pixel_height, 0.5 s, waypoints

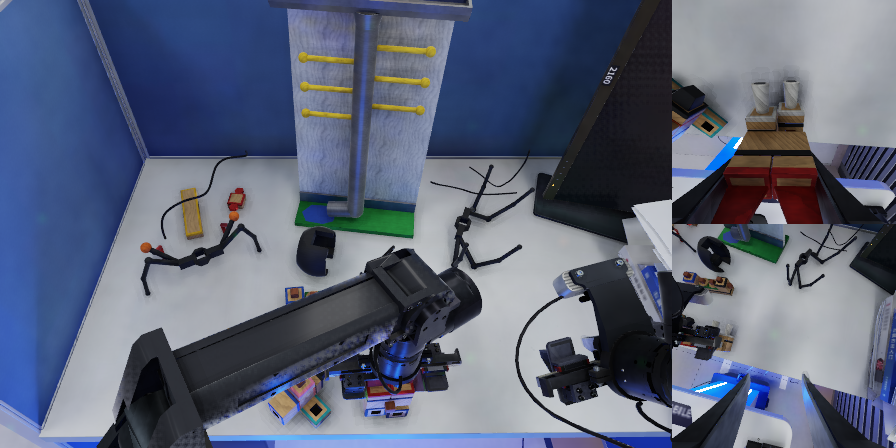R 271 487 229, -15 82 55, 96 0 26, 53. L 80 629 237, 0 100 -1, 100 0 9, 63. Camera 703, 1 76 65, 100 -1 0

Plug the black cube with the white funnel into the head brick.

R569351216500500500501 L388391066500501500459
